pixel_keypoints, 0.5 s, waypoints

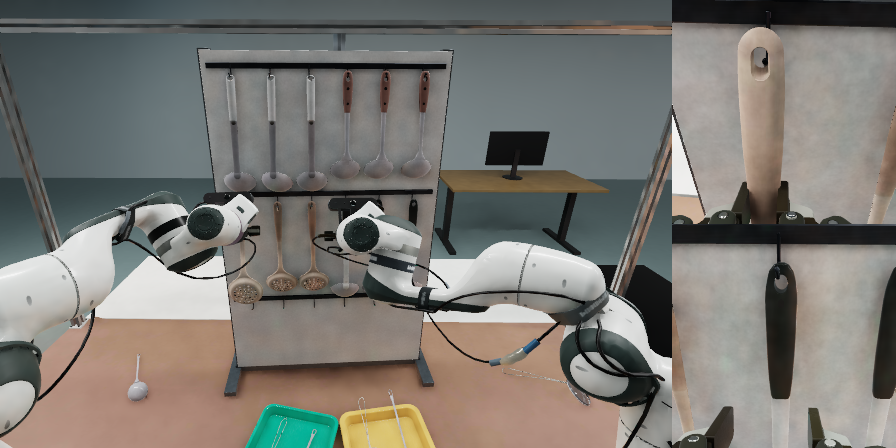R 35 34 1085, -4 3 100, 100 -2 4, 51. L -278 27 1101, -4 8 100, 100 -3 5, 20. Camera 1057, 0 -92 -38

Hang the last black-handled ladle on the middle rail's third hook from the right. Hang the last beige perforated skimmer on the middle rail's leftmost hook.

R515516500499518500526517500 L398510503410513503404513503
